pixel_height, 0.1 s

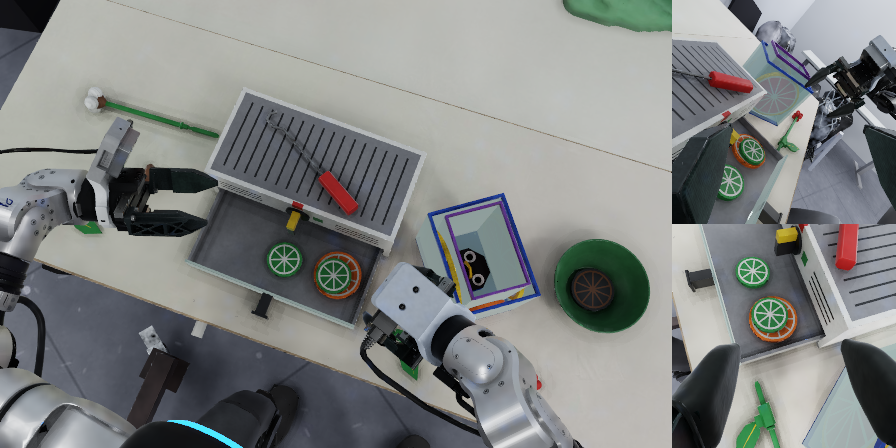R 55 684 108, -53 67 52, 63 -10 77, 58. L -145 656 204, 100 3 -2, 1 -64 -76, 75. Camera 827, 0 96 26, 100 0 0

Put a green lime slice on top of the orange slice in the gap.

R371290116483492485500 L202202171500500500501
